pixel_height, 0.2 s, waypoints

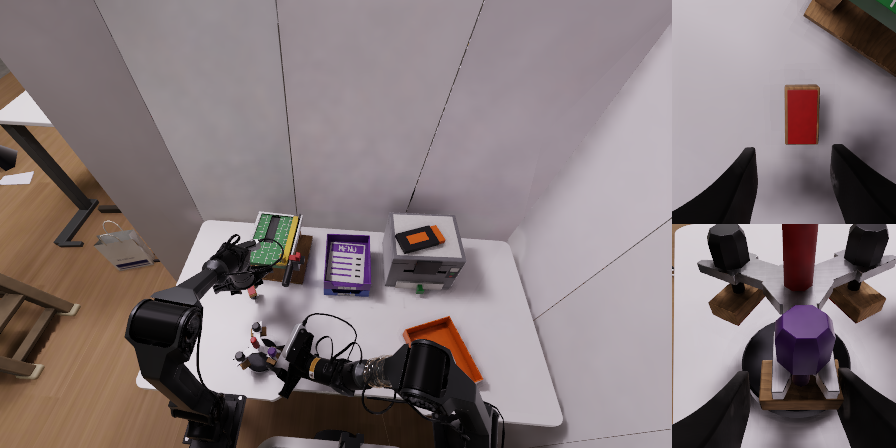R -144 906 250, -81 50 31, 36 0 93, 47. L -249 867 441, -9 99 14, 90 2 43, 40. Camera 972, 1 79 62, 100 -2 0

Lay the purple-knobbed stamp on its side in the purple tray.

R277357068499501500455 L247285106501501500501
